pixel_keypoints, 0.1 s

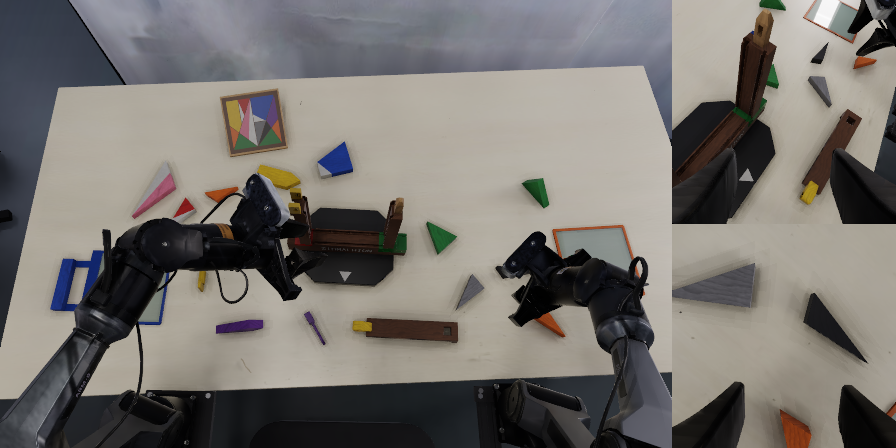R 340 111 820, -5 15 99, 74 -66 14, 49. L -40 29 668, 74 0 67, 47 72 -51, 48. Camera 907, -1 -37 -93

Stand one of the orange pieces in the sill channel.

R746600525702642511723595521 L367605505453594518422554520
